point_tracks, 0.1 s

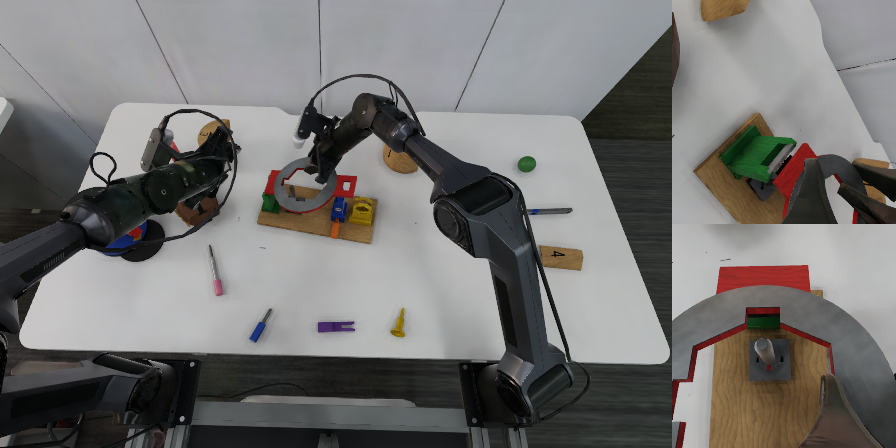R -56 -141 776, -56 27 79, 19 -88 43, 33. L -210 -121 652, 20 -37 91, 53 -74 -41, 56. Camera 765, 2 -44 -90
0: (341.5, 137.8, 0.681)
1: (309.1, 171.6, 0.764)
2: (314.2, 153.1, 0.787)
10: (189.8, 176.3, 0.543)
11: (234.6, 144.7, 0.636)
12: (219.0, 177.1, 0.668)

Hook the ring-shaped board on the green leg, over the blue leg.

0: (341.3, 138.8, 0.683)
1: (310.8, 166.8, 0.773)
2: (312.7, 159.8, 0.782)
10: (189.8, 176.3, 0.543)
11: (234.5, 144.8, 0.636)
12: (219.0, 177.1, 0.668)
